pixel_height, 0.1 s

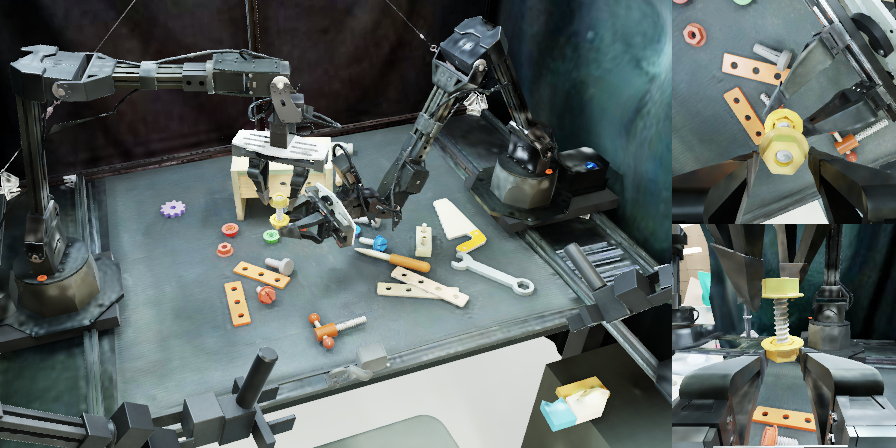R -98 681 880, -88 -15 -46, -46 0 89, 24. L -97 626 871, -5 100 2, 97 5 -22, 33. Camera 831, 0 61 79, 100 0 0

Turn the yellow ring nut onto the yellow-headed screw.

R280226152500500500490 L279203206496567501467
